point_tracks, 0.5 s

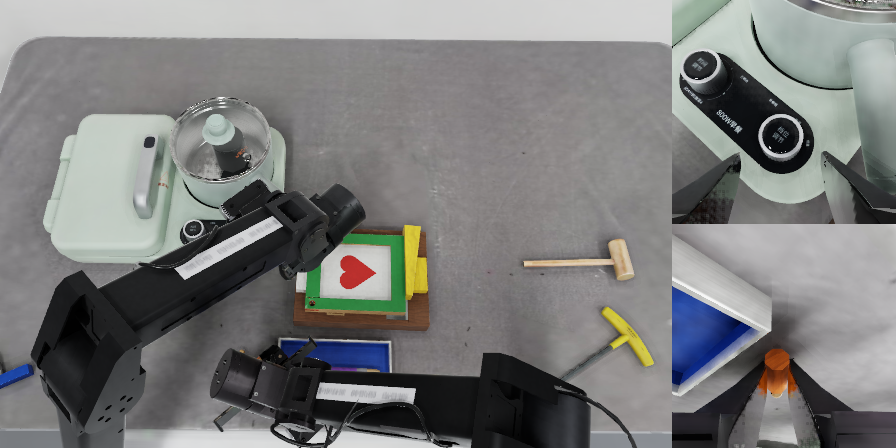R -124 221 816, -34 4 94, -76 57 -30, 12. L -121 16 819, -45 -10 89, 75 -59 31, 46. Camera 849, 3 -44 -90
0: (272.8, 388.4, 0.703)
1: (263.3, 362.2, 0.821)
2: (246.1, 376.1, 0.811)
10: (284.9, 244.6, 0.712)
11: (273.3, 221.7, 0.829)
12: (239.2, 247.2, 0.808)

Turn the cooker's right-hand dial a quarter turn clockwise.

0: (308.7, 377.6, 0.670)
1: (287.1, 364.7, 0.784)
2: (274.7, 370.6, 0.775)
10: (274.1, 240.4, 0.747)
11: (264.7, 218.9, 0.864)
12: (231.6, 243.3, 0.844)
